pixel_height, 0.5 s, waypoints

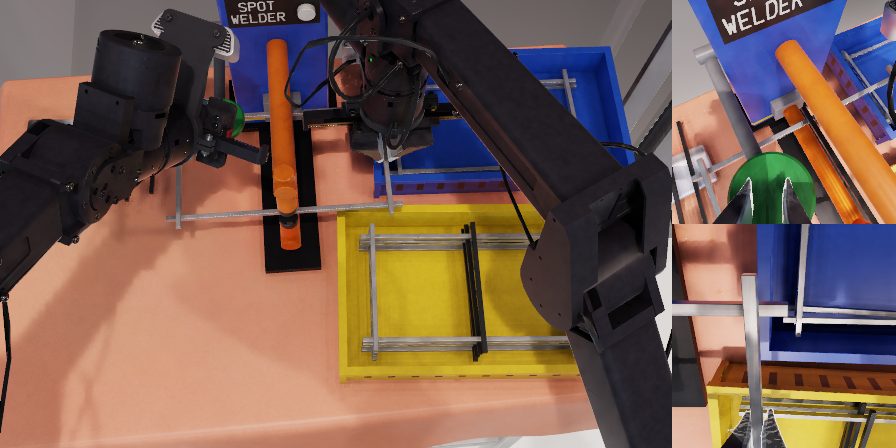R 56 751 422, 0 100 -2, 100 0 7, 5. L -117 675 425, 28 71 65, 92 -1 -38, 16. Camera 868, 0 91 41, 100 -1 0

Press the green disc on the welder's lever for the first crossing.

R384158109501499501495 L212114193500500500499
